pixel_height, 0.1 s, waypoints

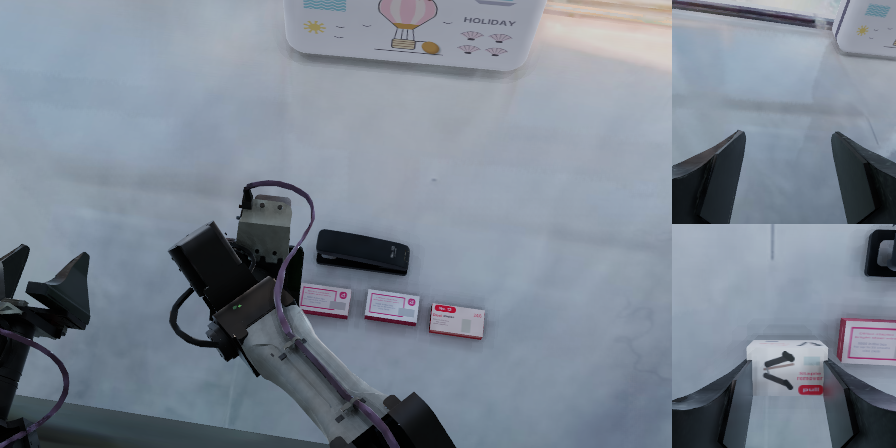R -95 997 348, 4 81 59, 99 3 -11, 51. L -320 864 349, 17 -2 99, 98 -14 -17, 70. Camera 1033, 0 91 41, 100 0 0

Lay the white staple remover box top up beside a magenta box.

R261284035510505498459 L049258169501501500501
